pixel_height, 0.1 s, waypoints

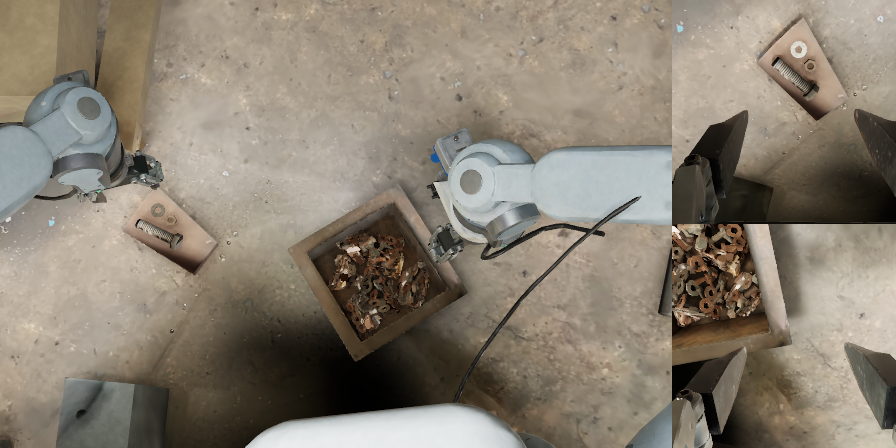R 179 1249 238, 4 100 -6, 92 -1 40, 66. L -289 1239 317, 0 100 1, 97 0 26, 69. Camera 1450, 0 98 21, 100 0 0

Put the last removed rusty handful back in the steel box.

R480251209500500500501 L129193211501500501501
